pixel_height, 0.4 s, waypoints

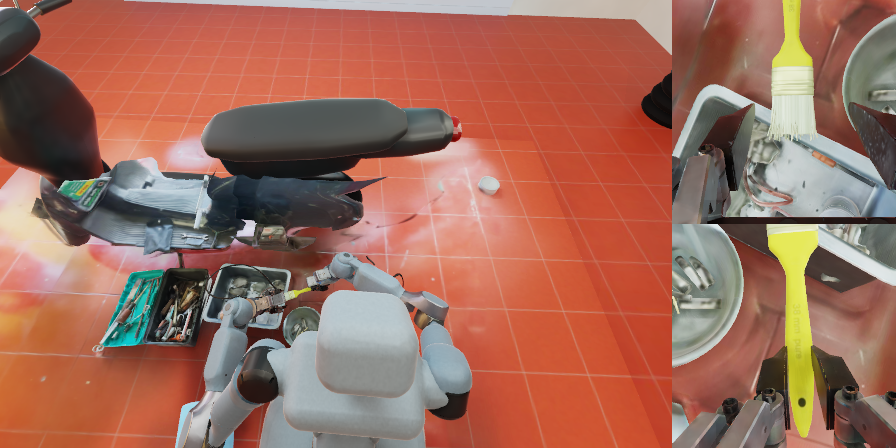R -105 1316 501, -48 88 3, -34 -21 92, 16. L -219 1276 439, 39 80 45, 33 33 -88, 60. Camera 1512, 0 84 54, 100 -1 0

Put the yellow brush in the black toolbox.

R312288196500500500484 L291296194500500500499
